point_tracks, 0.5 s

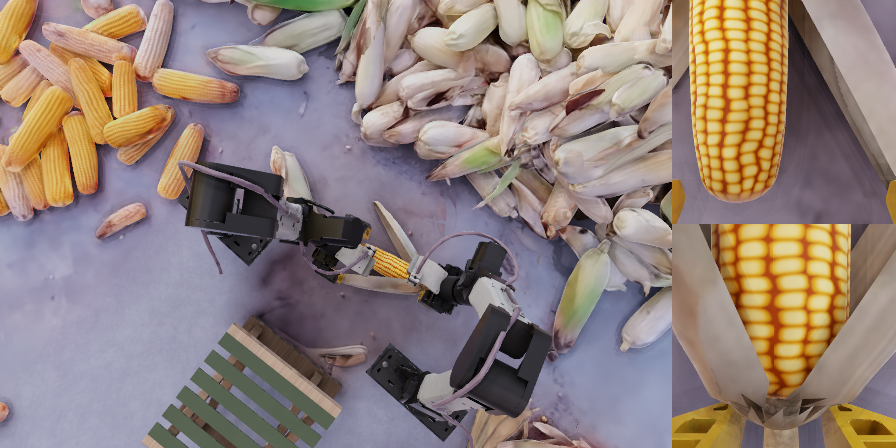R 209 143 1140, -37 5 93, 47 -85 24, 36. L 37 70 1135, 49 37 79, -51 86 -8, 94. Camera 1186, -1 -10 -99
0: (459.9, 290.7, 1.028)
1: (423.0, 297.9, 1.133)
2: (433.6, 276.3, 1.146)
10: (325.5, 236.6, 1.040)
11: (339.6, 276.9, 1.131)
12: (365.2, 233.5, 1.140)

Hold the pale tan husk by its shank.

0: (459.0, 292.0, 1.027)
1: (426.3, 289.7, 1.138)
2: (430.3, 282.0, 1.141)
10: (324.7, 229.8, 1.050)
11: (340.6, 266.9, 1.142)
12: (361.8, 228.8, 1.150)
